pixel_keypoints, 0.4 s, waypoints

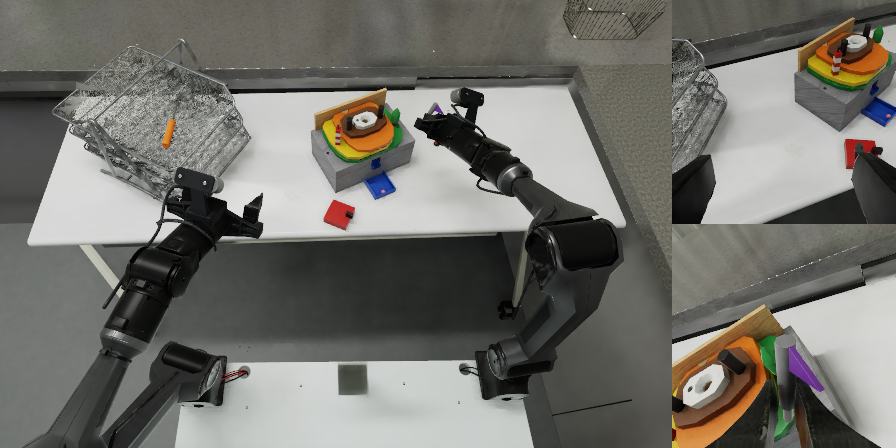R 210 -233 918, -34 -54 77, 88 10 46, 9. L -175 -48 713, 24 -52 82, 95 28 -11, 83. Camera 895, 1 -49 -87

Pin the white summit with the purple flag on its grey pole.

R597355521553331501559328498 L364514500428471499371446500
